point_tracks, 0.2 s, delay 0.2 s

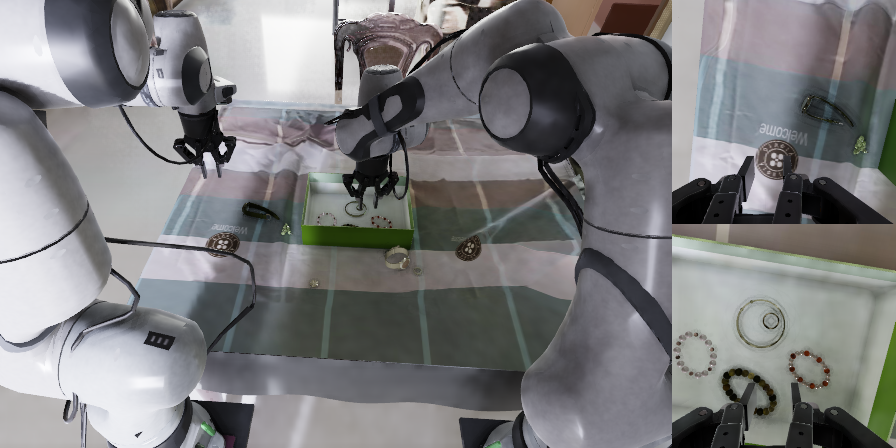R 82 -53 1060, -2 71 70, 99 -6 9, 34. L -291 -123 977, -2 70 72, 99 -6 9, 30. Camera 800, 2 -70 -72
0: (371.8, 164.8, 0.976)
1: (357.5, 203.7, 1.057)
2: (378.5, 202.5, 1.062)
10: (201.4, 127.3, 0.891)
11: (222.9, 171.0, 0.980)
12: (201.3, 172.0, 0.975)

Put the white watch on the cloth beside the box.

0: (386.3, 173.4, 0.899)
1: (370.1, 215.1, 0.979)
2: (391.7, 211.3, 0.990)
10: (201.4, 127.3, 0.891)
11: (222.9, 170.9, 0.980)
12: (201.1, 172.0, 0.975)
